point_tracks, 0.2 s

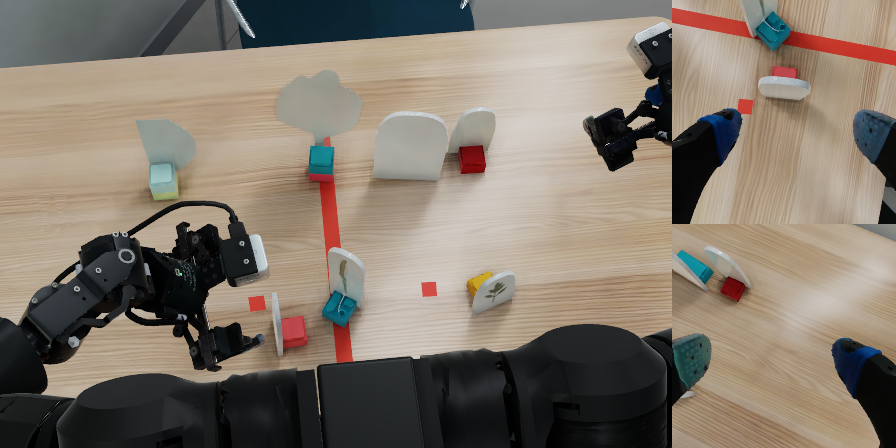R 316 -126 1064, -33 -20 92, 87 -44 22, 76. L -96 92 1052, 57 22 79, 26 86 -43, 75. Camera 1120, 0 -44 -90
0: (693.2, 121.7, 0.953)
1: (585.0, 128.4, 1.053)
2: (655.0, 92.8, 1.074)
10: (171.6, 289.0, 0.957)
11: (258.3, 346.9, 1.032)
12: (239.3, 269.2, 1.073)

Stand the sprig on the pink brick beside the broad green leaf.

0: (693.5, 120.9, 0.952)
1: (585.6, 127.6, 1.053)
2: (656.0, 91.6, 1.073)
10: (179.6, 288.1, 0.968)
11: (264.1, 346.8, 1.042)
12: (246.4, 268.6, 1.083)
